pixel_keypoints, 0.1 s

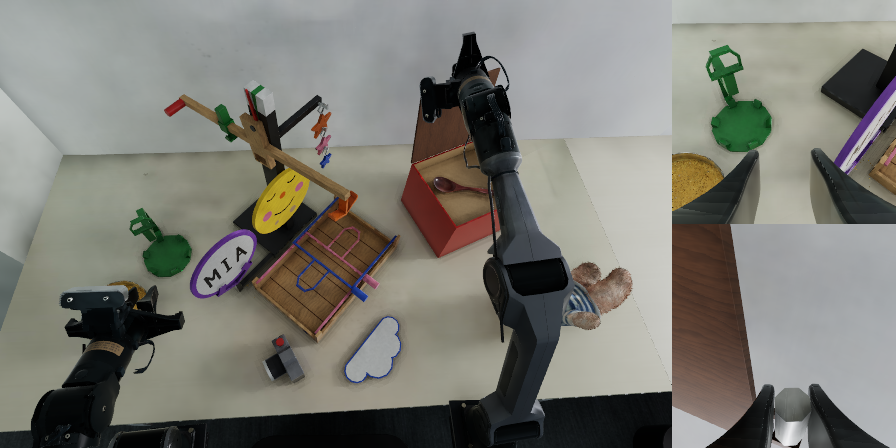R 251 -298 765, 12 -58 81, -19 -81 -55, 16. L -319 117 643, -8 -45 89, 100 -5 6, 24. Camera 895, 2 -48 -88

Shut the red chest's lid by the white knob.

R646316480635295477635279488 L277685500320604500297607500
